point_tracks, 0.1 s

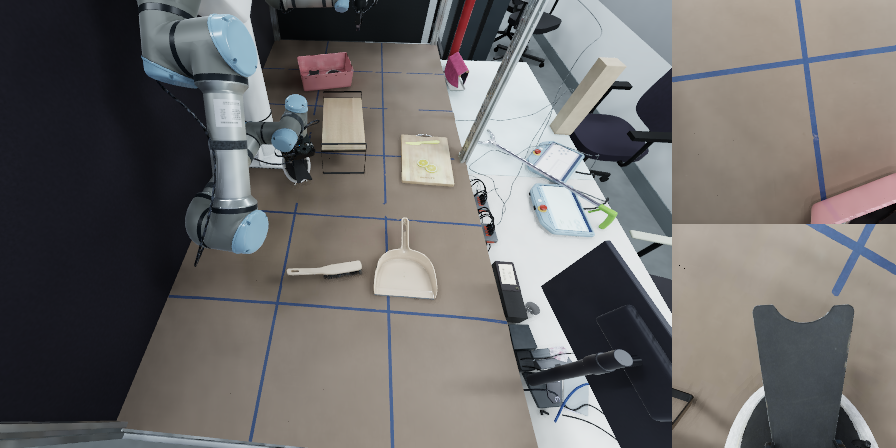R -167 -270 1246, -10 44 89, -92 30 -25, 42. L 140 -1189 1734, 0 52 85, -20 84 -51, 87. Camera 1014, -1 -56 -83
0: (297.1, 142.6, 1.139)
1: (304.3, 160.1, 1.254)
2: (290.8, 163.5, 1.238)
10: (360.5, 3.9, 1.631)
11: (357.7, 31.6, 1.706)
12: (360.6, 23.0, 1.761)

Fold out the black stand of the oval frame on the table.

0: (292.9, 145.9, 1.133)
1: (291.5, 160.9, 1.246)
2: (287.5, 163.3, 1.237)
10: (360.5, 3.9, 1.631)
11: (357.6, 31.6, 1.706)
12: (360.6, 22.9, 1.761)
